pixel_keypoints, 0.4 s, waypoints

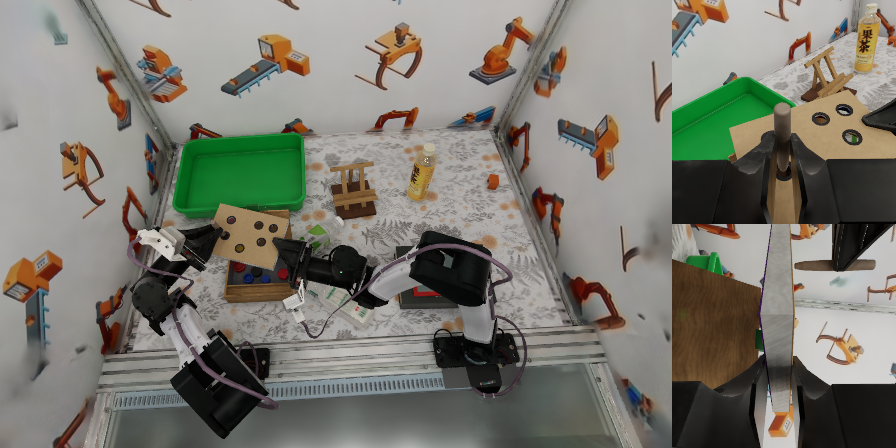R -140 51 870, -97 -22 8, 1 -38 -93, 17. L -267 11 808, 59 -75 28, 80 56 -20, 11. Camera 950, -2 -52 -85

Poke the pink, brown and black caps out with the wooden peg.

R490549498442534488441529506 L345574522387515521380507520
